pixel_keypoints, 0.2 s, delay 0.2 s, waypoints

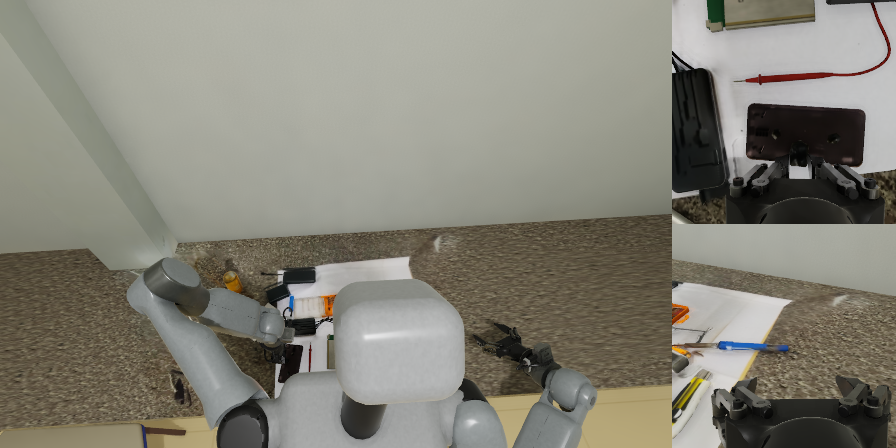R 496 354 1112, -30 -19 93, 91 -35 23, 89. L -188 488 1201, 8 65 76, -6 76 -64, 22. Camera 1248, -3 -65 -76

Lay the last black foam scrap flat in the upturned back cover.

L447688500453713502454700497
